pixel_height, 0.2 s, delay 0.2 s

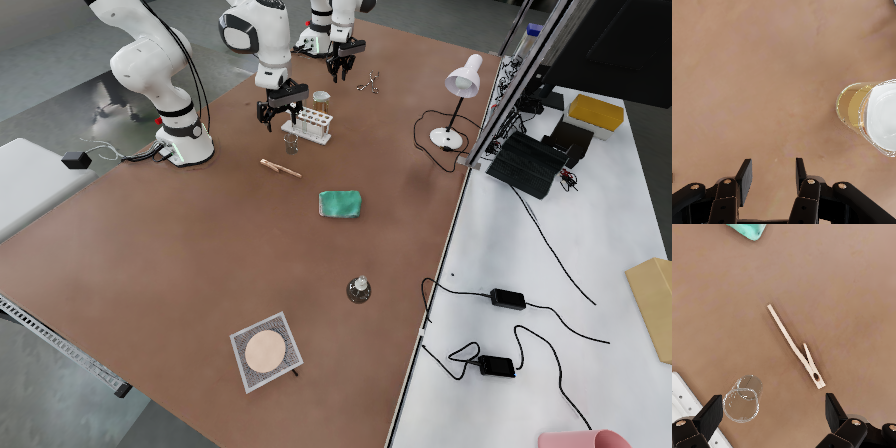R -143 590 824, 0 100 0, -84 0 -54, 89. L 61 631 1262, 1 100 1, -84 1 -54, 42. Camera 760, 6 81 58, 100 -7 0

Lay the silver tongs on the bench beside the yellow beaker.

R282127170500500500499 L347076120499519500499
